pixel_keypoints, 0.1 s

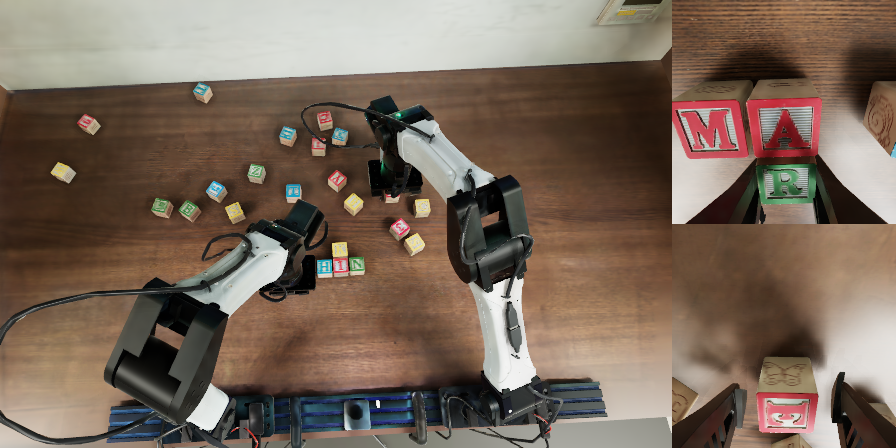R 120 -69 971, 2 38 92, 100 -8 2, 57. L -85 122 899, 0 38 93, 100 -6 2, 30. Camera 908, -1 -36 -93

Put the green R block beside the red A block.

R562411500547453501564450500 L451566499475589500440592500
